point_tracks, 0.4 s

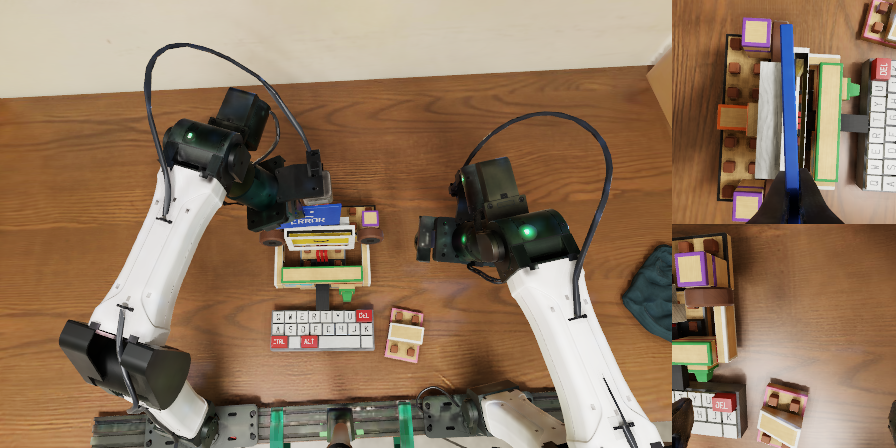R 180 32 728, -16 7 98, 98 9 15, 91. L -62 -19 720, 48 29 83, 10 92 -38, 5. Camera 911, -1 -35 -94
0: (481.5, 240.6, 0.610)
1: (413.4, 240.7, 0.719)
2: (478.0, 246.1, 0.737)
10: (249.9, 185.4, 0.620)
11: (297.9, 219.3, 0.715)
12: (296.9, 205.4, 0.724)

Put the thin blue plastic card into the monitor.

0: (473.7, 243.2, 0.634)
1: (414.6, 248.3, 0.750)
2: (480.0, 252.6, 0.756)
10: (257.3, 190.1, 0.623)
11: (306.7, 222.3, 0.715)
12: (306.7, 210.8, 0.722)
